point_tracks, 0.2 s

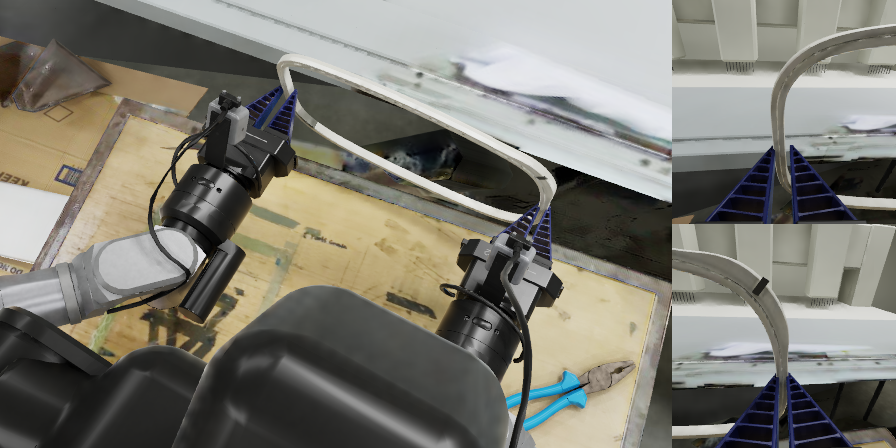R 248 -15 1006, 47 -81 34, 88 41 -25, 9. L -63 -167 1066, 47 -80 37, 88 41 -23, 16. Camera 1100, 0 -36 -93
0: (501.7, 295.2, 0.964)
1: (530.4, 206.4, 1.009)
2: (553.2, 216.1, 1.002)
10: (238.4, 166.1, 1.022)
11: (299.1, 98.4, 1.062)
12: (274.4, 87.7, 1.070)

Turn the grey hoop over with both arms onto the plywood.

0: (505.0, 290.3, 0.966)
1: (537.9, 200.4, 1.002)
2: (553.7, 206.8, 0.997)
10: (237.7, 169.5, 1.026)
11: (305.3, 105.0, 1.064)
12: (265.7, 89.0, 1.079)
